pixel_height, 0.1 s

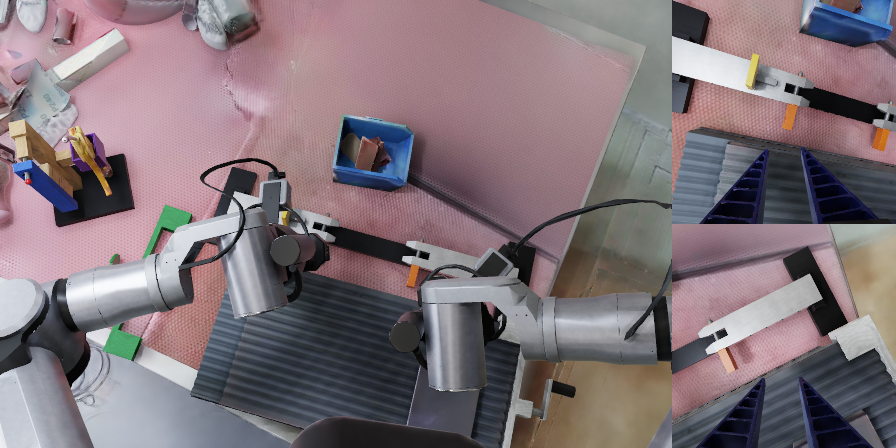R 190 990 195, 23 91 34, 75 5 -65, 35. L -57 991 283, 16 92 35, 98 -18 3, 34. Camera 1105, 0 95 32, 100 0 0

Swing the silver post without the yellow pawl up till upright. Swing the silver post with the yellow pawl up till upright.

R448292116500482503499 L308245112507517503499
